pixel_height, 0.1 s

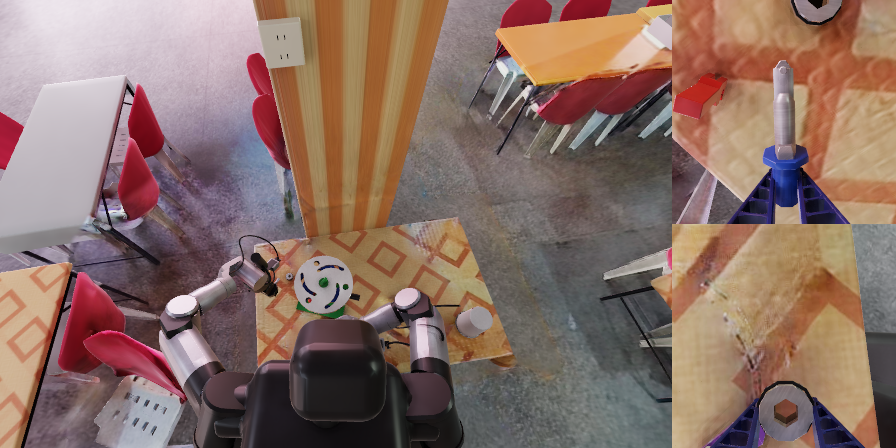R 100 1240 122, 49 87 1, 7 -3 -100, 32. L -303 1253 362, 8 99 9, 88 -3 -47, 16. Camera 1314, -2 88 48, 100 2 0

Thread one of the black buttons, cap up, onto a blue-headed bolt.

R367352087500496501468 L271292062504501496484
